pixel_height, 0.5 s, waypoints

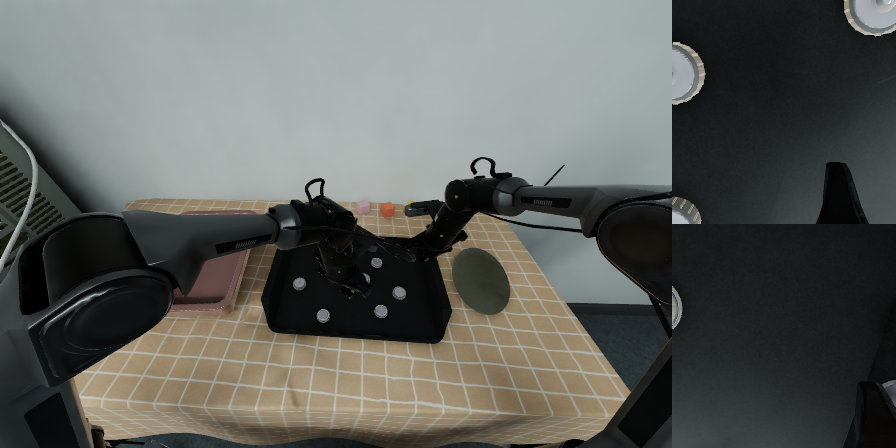R 228 479 398, -4 98 17, 98 1 21, 19. L 20 469 302, 12 98 12, 72 0 -70, 42. Camera 534, 0 68 73, 100 0 0

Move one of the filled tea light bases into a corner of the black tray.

R397252071510479503494 L329303064499501501501
